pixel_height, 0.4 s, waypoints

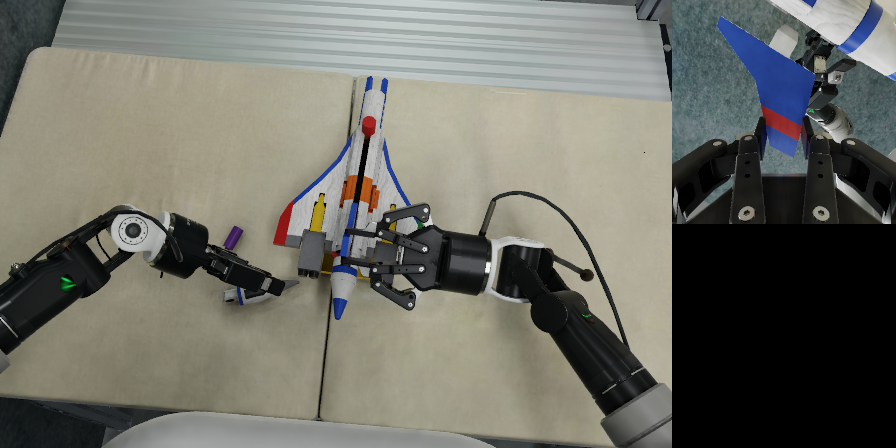R 20 745 290, -99 0 16, -14 50 -85, 34. L -92 843 274, 80 58 -16, -44 74 50, 50. Camera 962, 0 92 40, 100 0 0

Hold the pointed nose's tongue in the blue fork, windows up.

R352246217500500500466 L257276102516541535501
